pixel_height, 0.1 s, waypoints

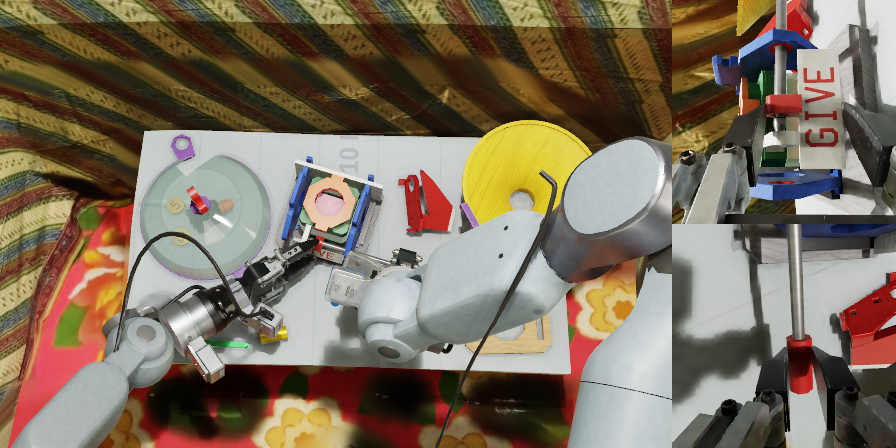R 96 1245 277, 9 91 40, 28 -41 87, 16. L -37 1263 307, 81 21 55, -8 96 -25, 48. Camera 1316, 0 96 27, 100 0 0

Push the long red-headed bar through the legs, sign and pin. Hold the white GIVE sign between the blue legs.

R400268071501500501484 L312252052500500500513
